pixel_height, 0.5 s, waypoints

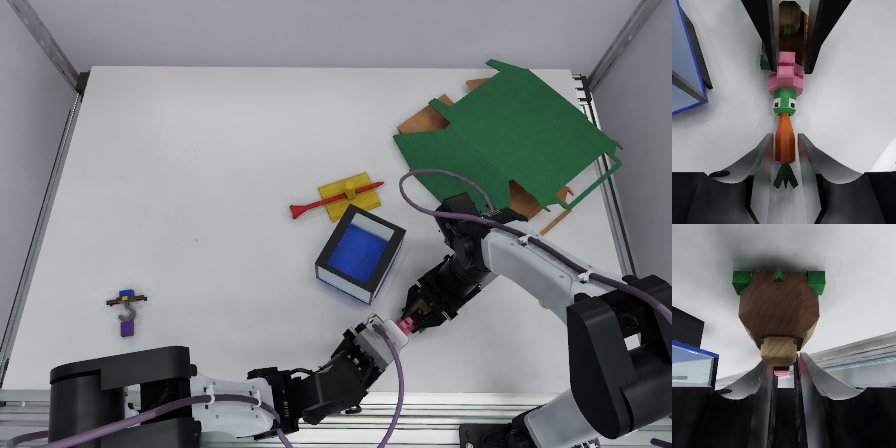R 138 814 197, -27 94 -21, 61 0 -79, 23. L 75 831 150, 68 43 59, 66 1 -75, 16. Camera 860, 0 91 42, 100 0 0

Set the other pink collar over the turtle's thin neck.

R419311085503500498502 L379348030500500500484
